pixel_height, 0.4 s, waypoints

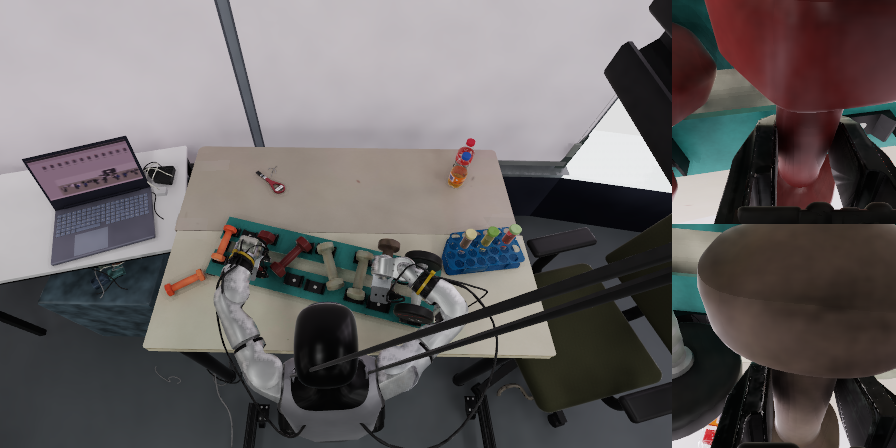R 138 965 443, 17 91 37, -97 9 21, 32. L -247 1020 532, -4 91 41, -96 -15 25, 26. Camera 1092, -1 85 53, 100 1 0

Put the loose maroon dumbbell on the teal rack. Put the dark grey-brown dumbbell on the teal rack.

R383278097493506497468 L261248086505500500474
